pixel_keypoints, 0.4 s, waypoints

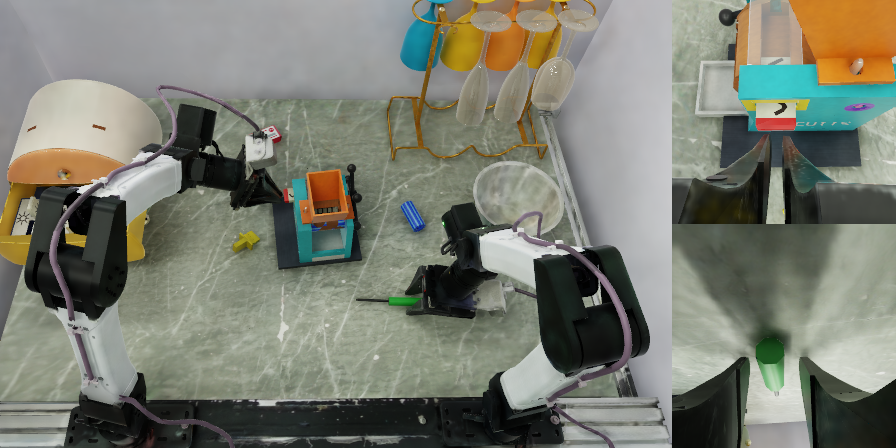R 150 148 1024, -28 51 81, -4 84 -54, 34. L -110 -55 1008, 88 14 45, 12 85 -50, 7. Camera 960, 3 -52 -85

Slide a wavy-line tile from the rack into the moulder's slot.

R605573500577596499577631502 L376442498439465501438451498
